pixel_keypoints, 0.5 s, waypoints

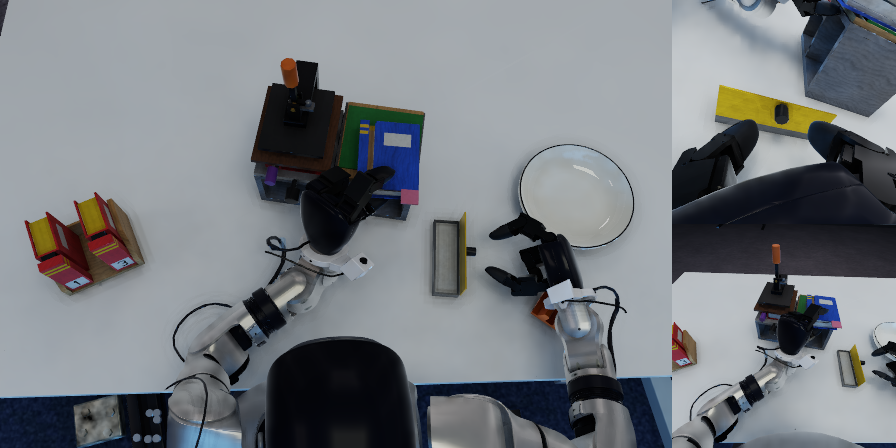R 236 43 830, -89 -10 45, 10 -99 -1, 39, tips -14 60 130, -16 109 128, -49 43 59. L 67 -54 767, 77 -57 27, 1 -43 -90, 51, tips 11 51 128, 12 112 136, 46 40 57. Camera 849, 0 -36 -93

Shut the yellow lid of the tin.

R744561502655573502659519503t500499500i500501500 L458537488532443484528484494t500500500i500500500
